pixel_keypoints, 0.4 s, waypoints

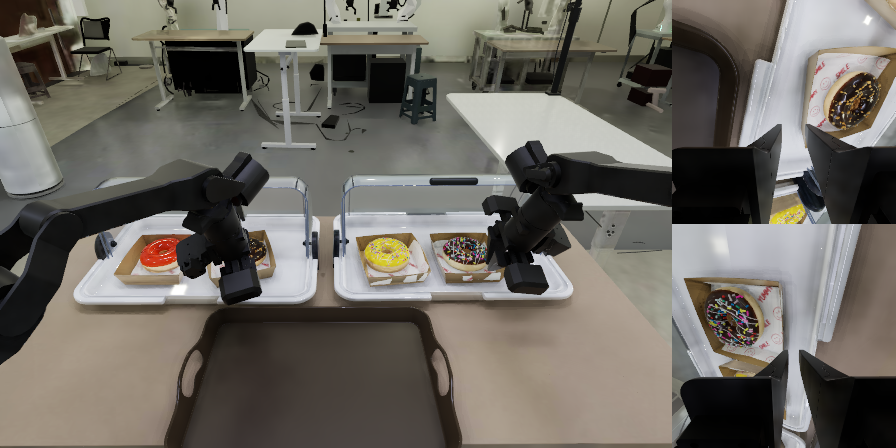R 286 73 753, -21 60 78, 2 80 -60, 10. L -170 84 754, 4 57 82, -30 -78 55, 21. Camera 553, 0 -84 -54

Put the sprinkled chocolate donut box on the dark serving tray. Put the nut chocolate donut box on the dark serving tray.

R677511552641555546645579543 L391518542406548541410580541
